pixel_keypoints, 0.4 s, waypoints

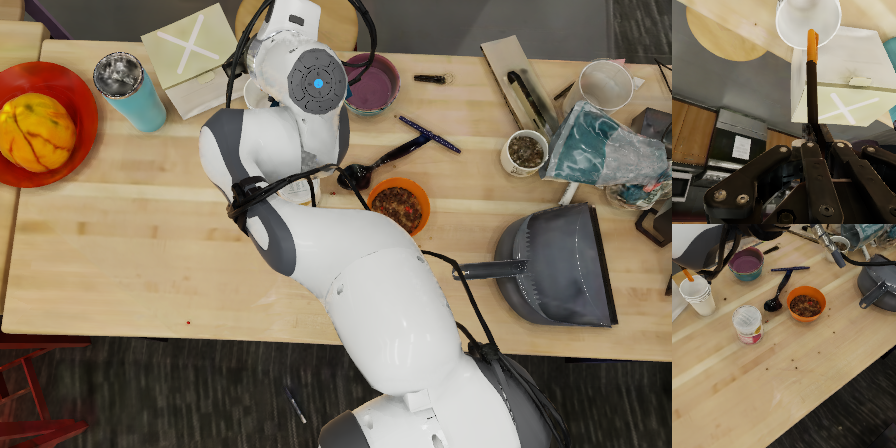R -135 -283 960, -34 -37 86, -85 52 -11, 9. Camera 1130, 0 -22 -98

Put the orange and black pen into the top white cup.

R438279570426259562416266563
